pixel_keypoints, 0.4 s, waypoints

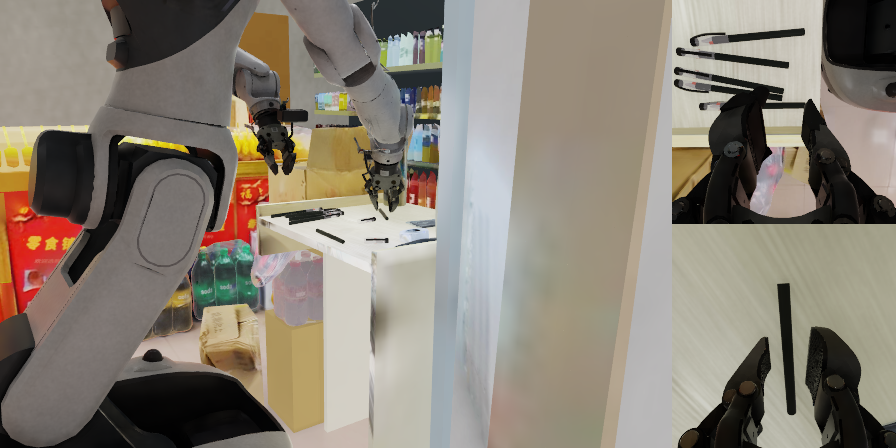R 121 -44 1358, -1 78 62, 100 0 2, 28. L -133 -133 1301, 29 92 -26, -85 12 -52, 23. Camera 265, 0 -98 -21

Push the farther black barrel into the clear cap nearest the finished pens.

R550420502543479501550479501 L434356500437420499455419502
